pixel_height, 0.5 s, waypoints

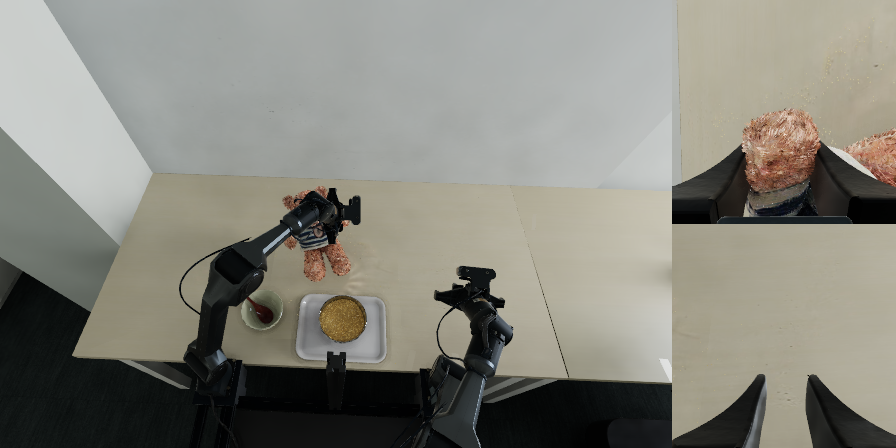R 333 856 372, 7 72 69, 99 1 -12, 25. L 13 894 615, 25 87 42, -1 44 -90, 36. Camera 1050, 0 83 56, 100 -1 0

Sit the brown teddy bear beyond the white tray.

R463287199502501498501 L361232107503538498464
